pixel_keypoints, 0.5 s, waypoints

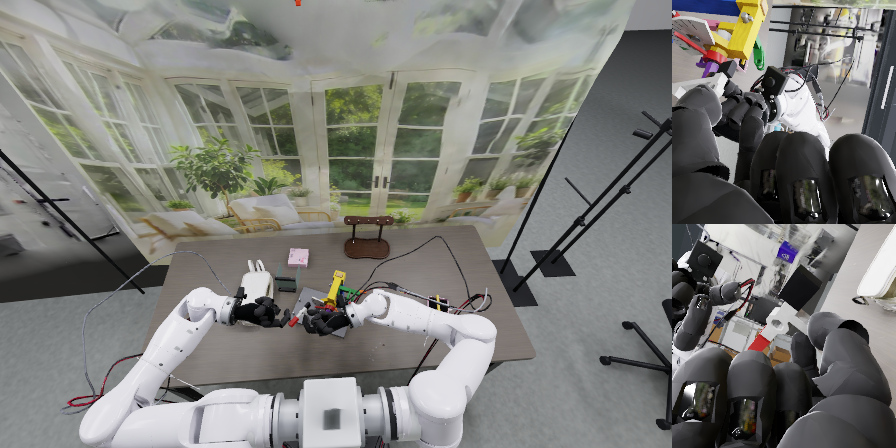R -103 323 1055, -78 -23 58, 60 -54 59, 5, tips -8 -143 201, 0 -147 190, -10 -118 108, 4 -116 106, 15 -113 97. L -177 278 981, 52 5 86, 85 6 -52, 28, tips -16 140 197, -5 163 186, -8 128 111, 4 125 96, 20 119 86. Camera 1268, -1 -65 -76

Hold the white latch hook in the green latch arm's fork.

R501636495471623491473616482t500500500m500500500r500500500l500500500 L419639500453630497440625503t500500500i500500500m500500500
